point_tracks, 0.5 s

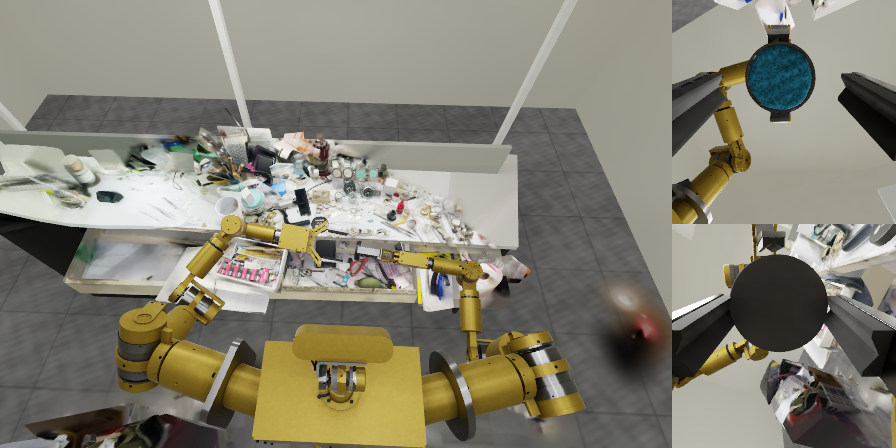R 81 92 1244, -98 -16 13, 10 17 98, 67. L 33 81 1245, 98 19 7, 17 -97 15, 85. Camera 1414, 0 -53 -85
0: (395.0, 257.3, 1.229)
1: (359.2, 249.9, 1.201)
2: (360.1, 252.4, 1.286)
10: (311.1, 241.4, 1.237)
11: (348.4, 232.8, 1.253)
12: (343.2, 263.0, 1.238)

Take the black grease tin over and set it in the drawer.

0: (395.0, 257.3, 1.229)
1: (359.5, 250.5, 1.221)
2: (359.9, 251.9, 1.266)
10: (317.7, 242.8, 1.234)
11: (355.1, 234.0, 1.251)
12: (349.8, 264.8, 1.235)
